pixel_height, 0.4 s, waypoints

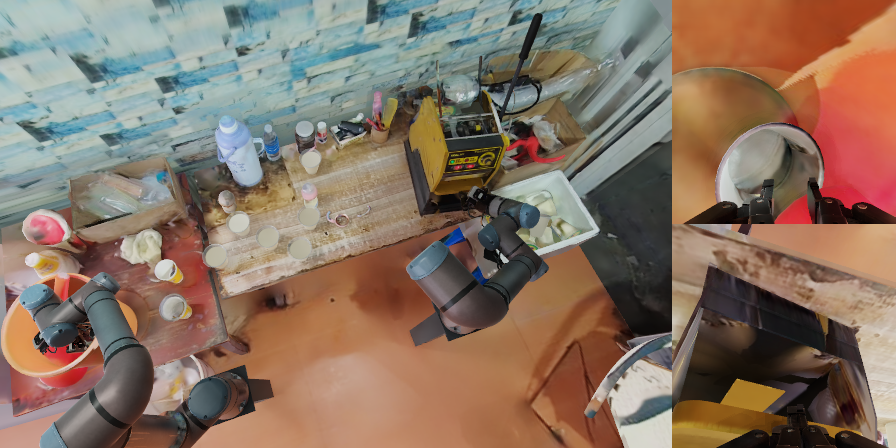R 482 1343 667, -42 68 60, -82 -1 -57, 0. L -841 1377 124, 0 94 -33, 19 -33 -93, 30. Camera 1511, 0 93 38, 100 0 0

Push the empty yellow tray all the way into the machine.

R462194169500500500500 L088344133500500500499
